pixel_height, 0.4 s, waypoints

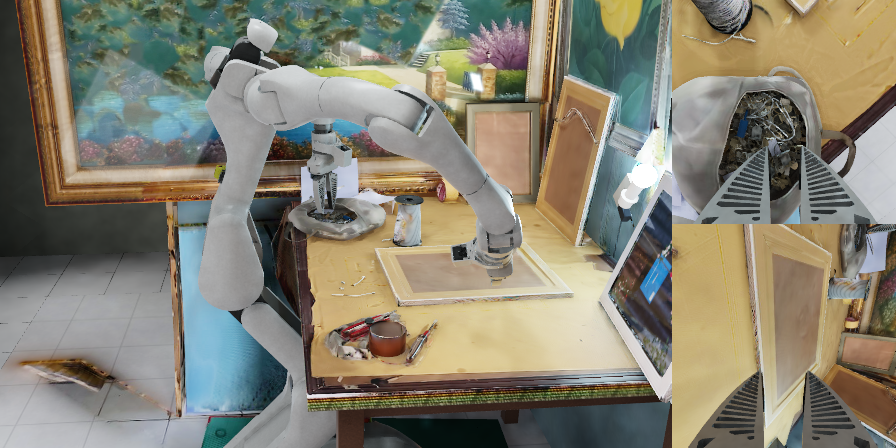R 377 711 1631, 18 58 79, -6 -80 60, 55. L -31 732 2163, 2 100 4, -65 5 -76, 39. Base. Camera 823, 0 34 94, 100 0 0

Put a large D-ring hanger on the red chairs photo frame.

R493269112500500500501 L325217052500499500501 B500500500
